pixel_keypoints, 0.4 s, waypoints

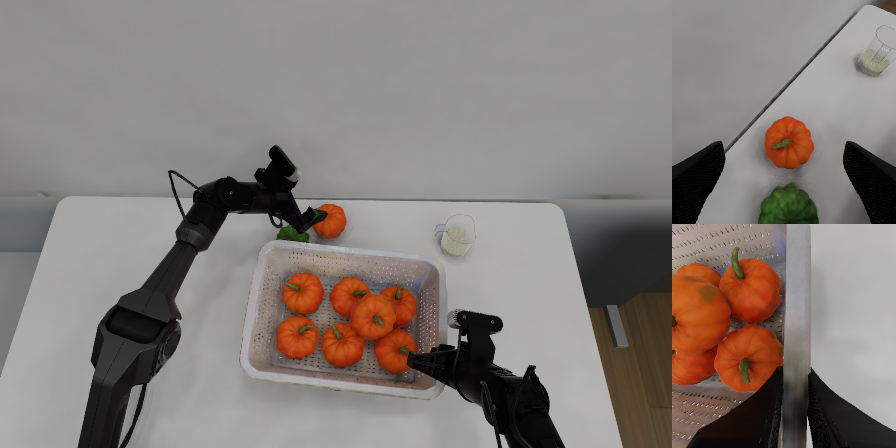R 170 214 830, -22 -1 98, 95 24 22, 14. L -59 -51 1022, 63 -2 77, 59 67 -46, 99. Camera 1002, 2 -50 -87

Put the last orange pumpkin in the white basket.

R639729500598693502609697498 L433483538492515533461452533
